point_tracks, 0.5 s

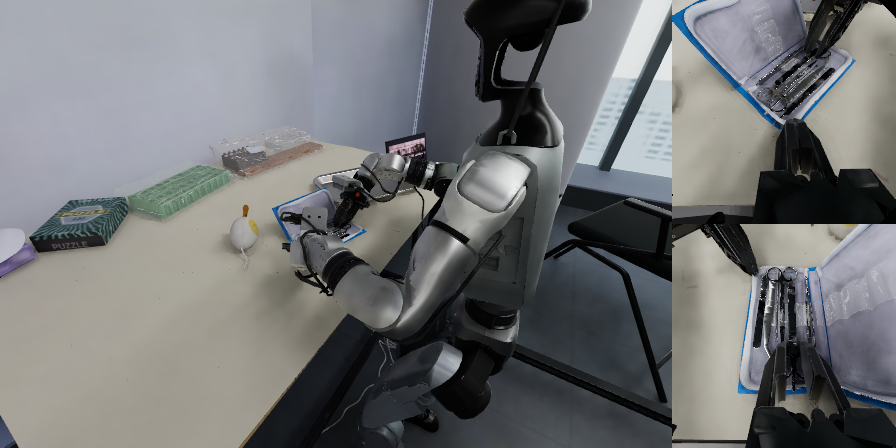R 6 0 811, -55 83 -7, -67 -39 64, 14. L -40 64 712, 6 9 99, 100 3 -6, 0. Camera 442, 0 -85 -53
0: (364.5, 184.0, 0.819)
1: (343.0, 226.5, 0.800)
2: (333.8, 221.3, 0.822)
10: (310.0, 253.1, 0.593)
11: (322.1, 253.4, 0.712)
12: (313.0, 253.1, 0.713)

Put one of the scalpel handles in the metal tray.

0: (364.3, 184.1, 0.819)
1: (340.9, 225.4, 0.804)
2: (335.5, 222.3, 0.817)
10: (310.8, 253.7, 0.593)
11: (322.6, 255.0, 0.712)
12: (313.5, 254.7, 0.713)
